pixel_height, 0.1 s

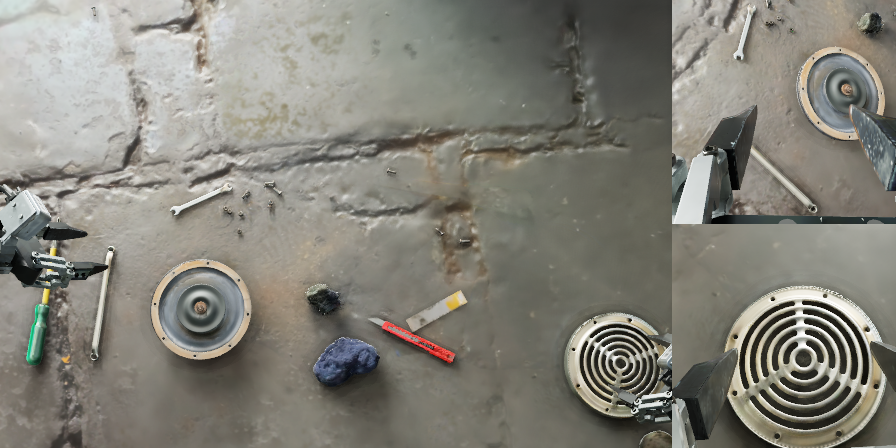R 396 1260 115, -43 82 38, 66 0 76, 86. L -313 1162 248, 63 76 16, 57 -30 -77, 60. Camera 1332, 0 97 24, 100 0 0

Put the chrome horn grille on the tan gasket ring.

R628363057500500500501 L091251170500500500501
